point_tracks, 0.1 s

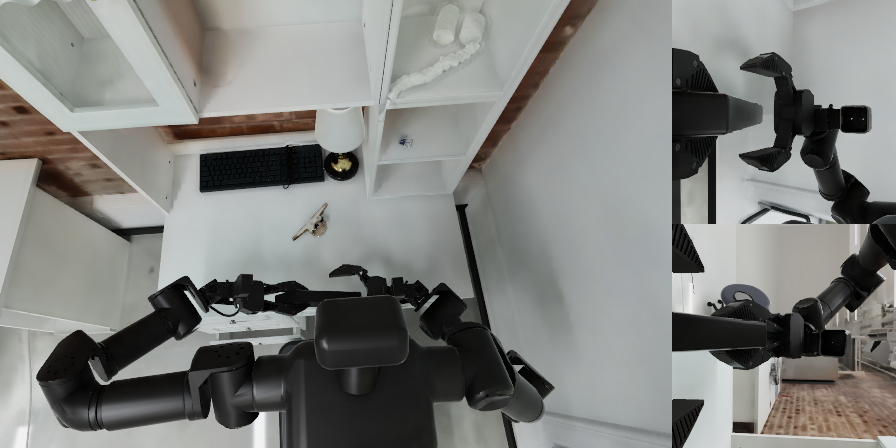R -32 201 1042, -100 8 2, -7 -93 36, 108. L -88 206 1039, 91 9 40, 6 93 -36, 33. Camera 1199, -2 -36 -93
0: (367.6, 293.0, 1.040)
1: (325.9, 319.7, 1.019)
2: (323.3, 273.8, 1.065)
10: (261.4, 297.8, 0.991)
11: (304.7, 308.1, 1.029)
12: (304.1, 289.0, 1.048)

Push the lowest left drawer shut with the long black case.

0: (367.9, 293.3, 1.043)
1: (326.3, 320.0, 1.023)
2: (323.7, 274.2, 1.069)
10: (246.9, 297.8, 0.981)
11: (291.0, 305.3, 1.023)
12: (290.6, 291.2, 1.037)
